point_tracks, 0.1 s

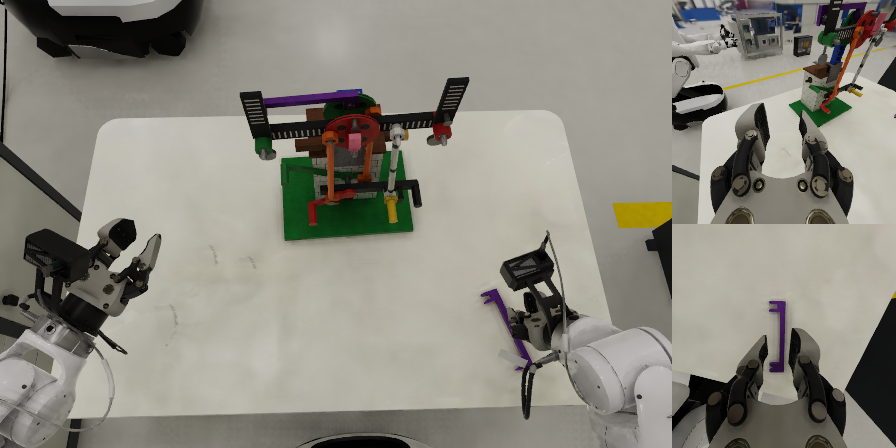R 303 143 818, -16 -11 98, 94 -32 12, 27. L -269 14 686, 45 -80 39, 89 42 -18, 40. Camera 897, 0 -39 -92
0: (564.6, 334.5, 0.700)
1: (506.9, 315.6, 0.815)
2: (532.7, 305.9, 0.821)
10: (85.6, 309.5, 0.640)
11: (159.9, 243.4, 0.681)
12: (124.2, 225.0, 0.692)

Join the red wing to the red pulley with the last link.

0: (565.5, 336.1, 0.711)
1: (508.4, 318.1, 0.826)
2: (534.2, 308.8, 0.832)
10: (85.6, 309.5, 0.640)
11: (160.1, 243.4, 0.681)
12: (124.0, 224.9, 0.692)
